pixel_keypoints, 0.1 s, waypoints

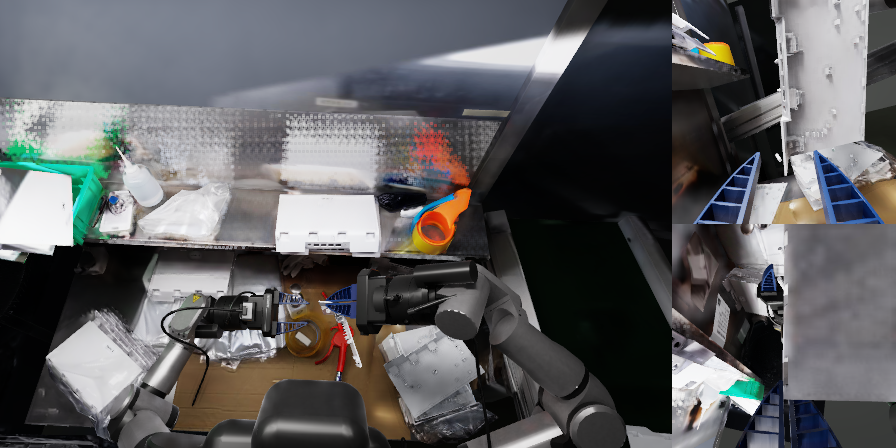R -11 161 848, -75 15 64, -5 96 -29, 4. L -80 222 1031, 97 -3 -22, -3 95 -30, 44. Camera 1269, 2 -49 -87

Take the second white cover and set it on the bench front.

R542614501495612499494624501 L423632501467650502469616500
